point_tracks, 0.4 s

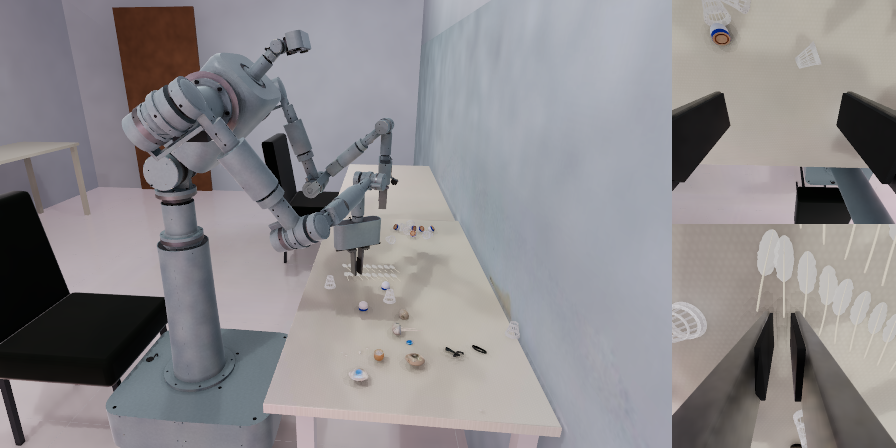R 68 152 1383, 0 94 35, 92 -14 38, 12. L 187 -88 1692, -2 93 36, -9 35 -93, 88. Camera 657, 0 -94 -34
0: (357.3, 236.3, 1.342)
1: (352.3, 271.0, 1.377)
2: (361.1, 269.2, 1.389)
10: (384.2, 173.0, 1.649)
11: (382.5, 206.3, 1.641)
12: (382.2, 198.2, 1.742)

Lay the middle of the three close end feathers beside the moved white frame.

0: (357.1, 236.6, 1.346)
1: (352.6, 271.1, 1.382)
2: (360.6, 269.4, 1.393)
10: (384.3, 172.9, 1.649)
11: (382.6, 206.2, 1.641)
12: (382.2, 198.1, 1.742)
